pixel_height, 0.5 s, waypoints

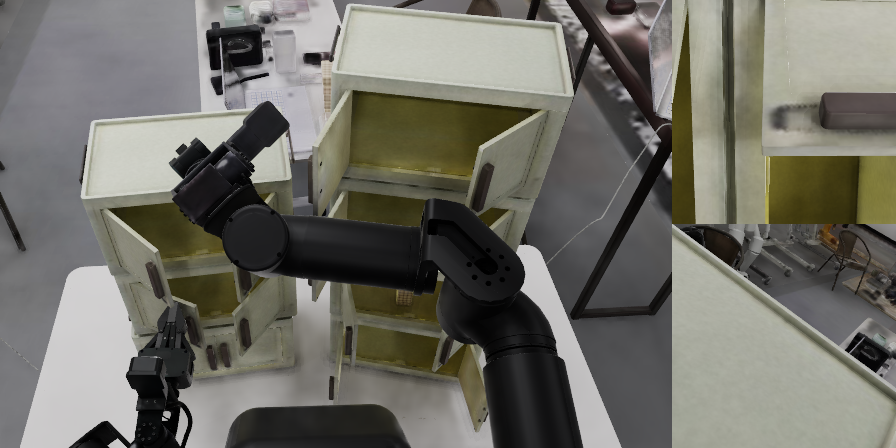R -203 616 713, -33 50 80, 63 75 -20, 0. L -252 851 598, -1 -14 99, 100 1 1, 0. Camera 1188, 2 72 69, 100 -2 0

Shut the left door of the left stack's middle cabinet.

R196167563498500498500 L184291330493499499500
